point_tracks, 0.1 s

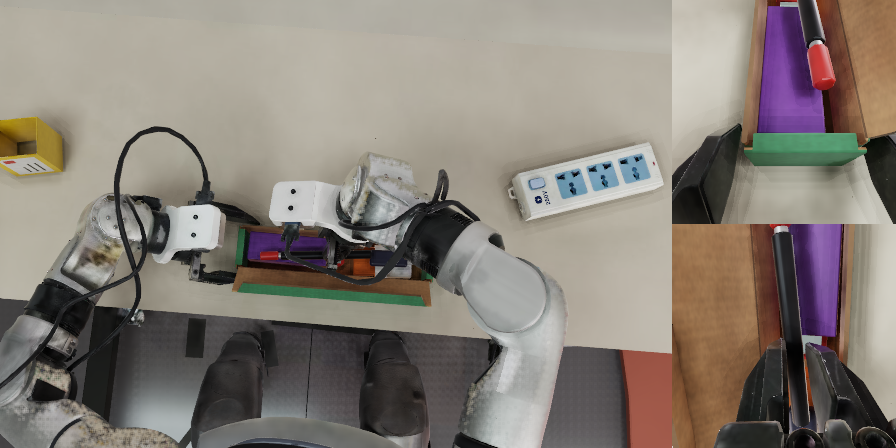R -2 33 808, -27 41 87, 10 -89 45, 10. L -109 33 840, 82 19 54, -9 97 -21, 65. Camera 852, 0 -19 -98
0: (364.5, 208.1, 0.704)
1: (332.6, 263.6, 0.802)
2: (335.1, 240.4, 0.815)
10: (154.1, 233.1, 0.775)
11: (244.0, 285.0, 0.832)
12: (251.7, 217.0, 0.849)

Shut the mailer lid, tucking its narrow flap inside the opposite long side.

0: (361.9, 205.2, 0.697)
1: (327.8, 257.2, 0.796)
2: (329.3, 241.8, 0.805)
10: (155.4, 233.7, 0.776)
11: (244.7, 285.9, 0.833)
12: (252.6, 217.3, 0.851)
